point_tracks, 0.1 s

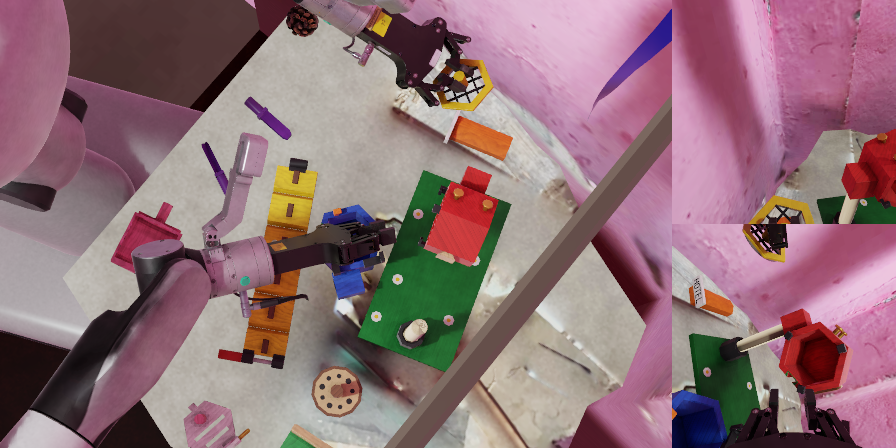R 49 11 1215, 94 -22 25, 30 25 -92, 25. L 144 -172 1220, 82 46 34, -45 89 -13, 13. Camera 1343, 0 -18 -98
0: (279.9, 256.4, 1.185)
1: (371.5, 228.5, 1.236)
2: (384.5, 238.5, 1.195)
10: (375.9, 23.5, 1.179)
11: (452.1, 89.5, 1.218)
12: (464.1, 65.4, 1.222)

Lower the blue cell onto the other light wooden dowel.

0: (277.1, 253.8, 1.169)
1: (362.8, 227.6, 1.236)
2: (380.6, 237.4, 1.196)
10: (376.0, 23.3, 1.179)
11: (454.5, 84.7, 1.219)
12: (461.8, 69.9, 1.221)
